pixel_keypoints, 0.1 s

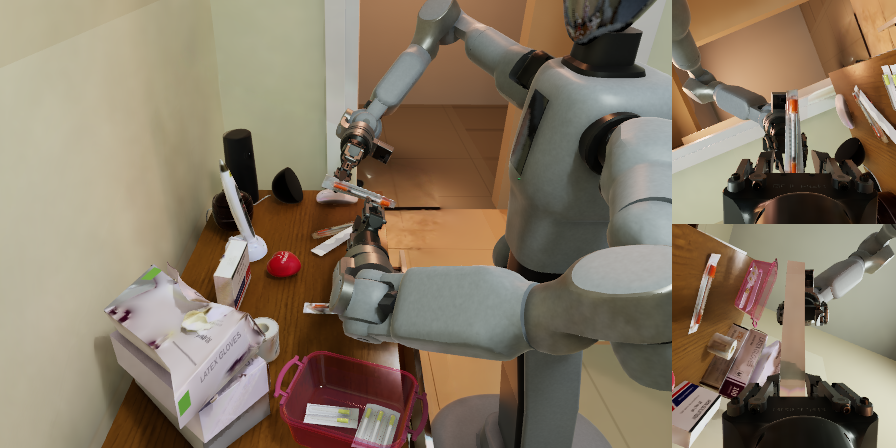R 7 -81 1041, -20 54 -82, 36 -74 -57, 28. L 54 -29 979, 2 -49 87, -38 81 46, 44. Camera 665, 0 -86 -51

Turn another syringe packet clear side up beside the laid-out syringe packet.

R516413491504450475509437492 L528525503519498503534453499
